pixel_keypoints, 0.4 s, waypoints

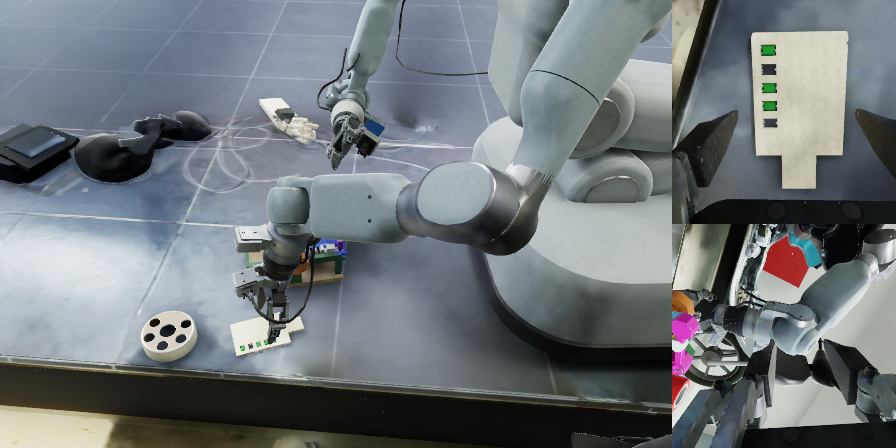R 8 -132 1087, -10 60 -80, 50 -66 -56, 40. L -141 200 1058, -25 79 57, -31 -62 72, 90. Camera 873, 0 -76 -65

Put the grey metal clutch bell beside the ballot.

R509363500498417498510389502 L439578495422612498433678494
